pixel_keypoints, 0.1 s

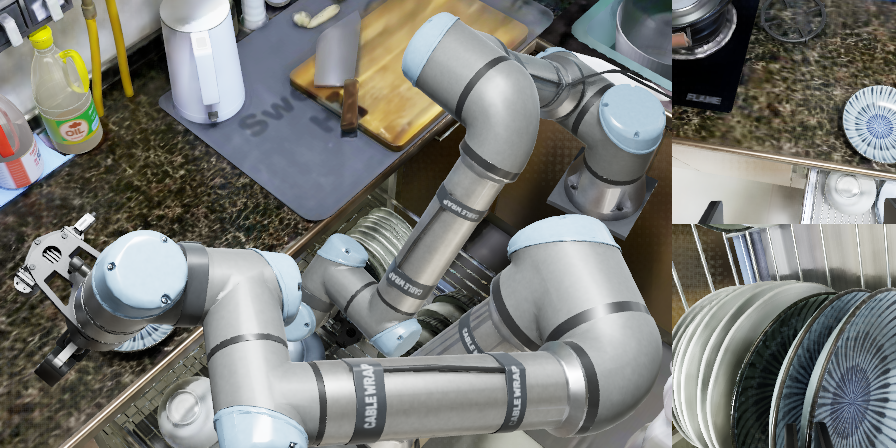R 25 116 1735, 32 -14 94, -64 70 32, 13. L -299 133 1034, -42 29 86, 55 -67 50, 88. Camera 1337, 0 -58 -81

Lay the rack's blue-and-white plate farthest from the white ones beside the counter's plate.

R493606501516582502509592500
